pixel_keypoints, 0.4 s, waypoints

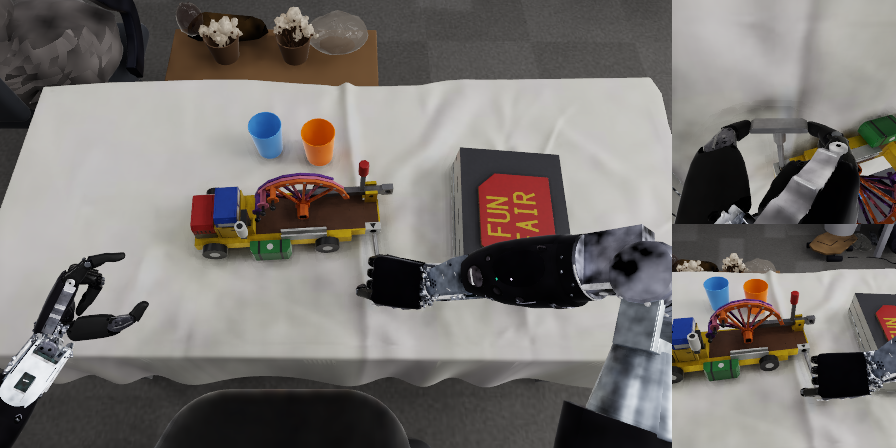R 75 109 766, -30 5 95, -95 -7 -30, 56, tips 29 -4 146, 17 76 143, 2 26 75, -14 30 76, -32 34 79. L -301 85 659, 92 -36 18, -31 -92 -25, 70, tips -16 3 143, -7 94 137, 6 33 70, 22 35 69, 39 39 69. Camera 772, 0 -42 -91

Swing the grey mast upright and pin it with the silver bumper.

R575602506551593497535592514t500500500 L224631504300550511321624522t500501500i500499500
